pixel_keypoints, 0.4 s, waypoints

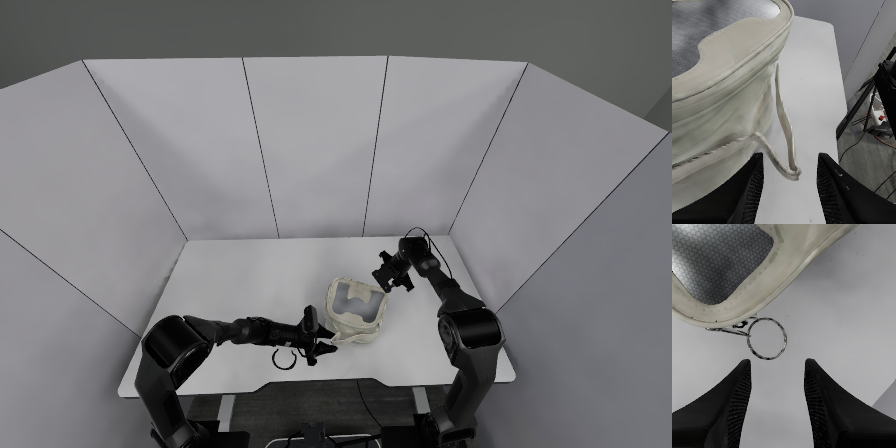R 177 185 883, -12 56 82, -54 -73 42, 35. L -12 350 789, 86 31 39, 16 58 -80, 36. Camera 904, 1 -70 -71

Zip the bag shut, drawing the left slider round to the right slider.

R579557485566593483558566490 L443662482483681489479652498
